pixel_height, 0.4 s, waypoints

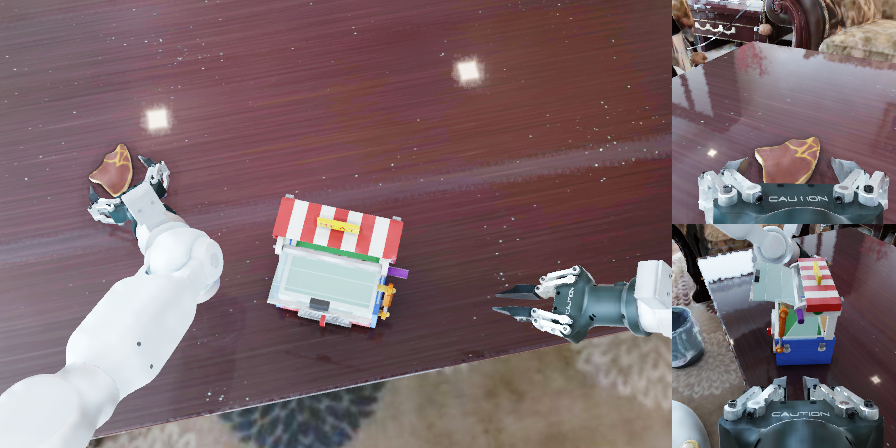R 218 967 262, -74 65 20, 26 0 97, 19. L -362 1133 526, -53 50 69, 80 0 60, 91. Camera 1148, 0 93 36, 100 0 0

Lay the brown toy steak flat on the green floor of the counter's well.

R502302181500500500501 L113171008500500500501
